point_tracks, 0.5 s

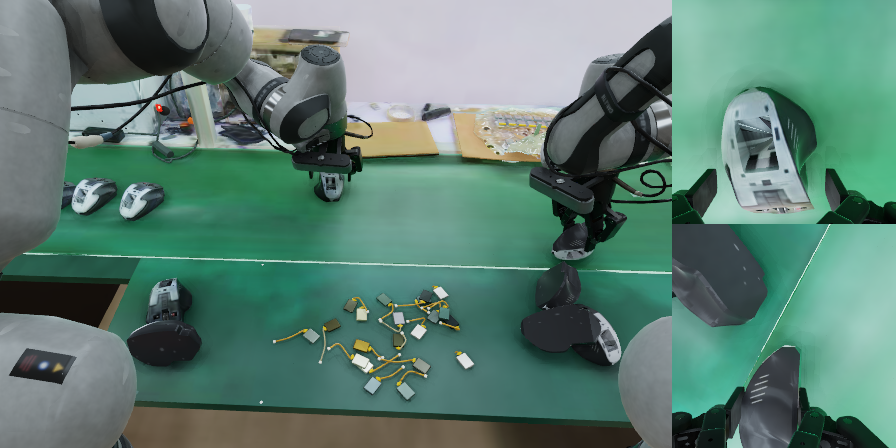R 479 31 839, 16 79 59, -42 -48 77, 48. L -13 -113 1036, 4 52 85, -99 -9 10, 89. Camera 647, 0 -73 -68
0: (590.2, 188.3, 0.768)
1: (594.1, 248.7, 0.812)
2: (564.3, 231.0, 0.865)
10: (328.1, 144.0, 0.934)
11: (308.6, 175.8, 1.041)
12: (353.0, 179.4, 1.031)

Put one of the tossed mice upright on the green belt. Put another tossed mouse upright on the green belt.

0: (592.9, 185.1, 0.764)
1: (588.4, 239.7, 0.825)
2: (575.8, 232.4, 0.847)
10: (292.2, 134.4, 0.828)
11: (275.6, 189.1, 0.902)
12: (318.6, 168.2, 0.940)
